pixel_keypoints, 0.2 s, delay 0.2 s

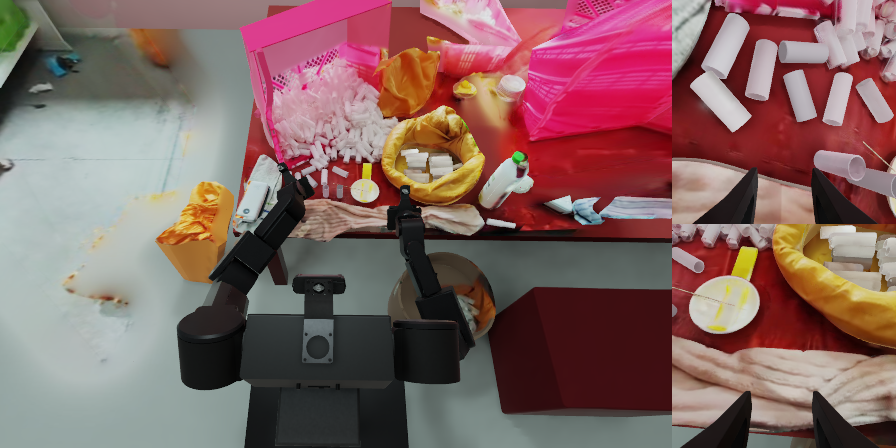R 201 -46 1249, -5 -35 94, 100 -5 3, 38. L -113 -117 1345, 15 -17 97, 86 -46 -22, 33. Camera 1198, 0 -48 -88

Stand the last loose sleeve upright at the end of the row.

R570498500552480500573478500 L443434505460436506452450502
